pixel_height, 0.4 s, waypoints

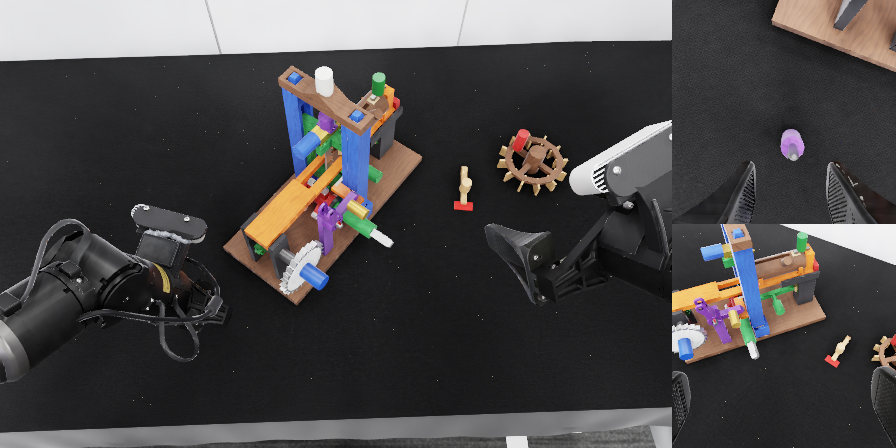R 167 409 229, -43 61 67, 85 1 53, 98. L -188 632 230, 7 97 24, 96 0 -30, 39. Camera 704, -2 88 47, 100 2 0

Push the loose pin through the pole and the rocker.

R548208296500500500501 L202305035500500500501
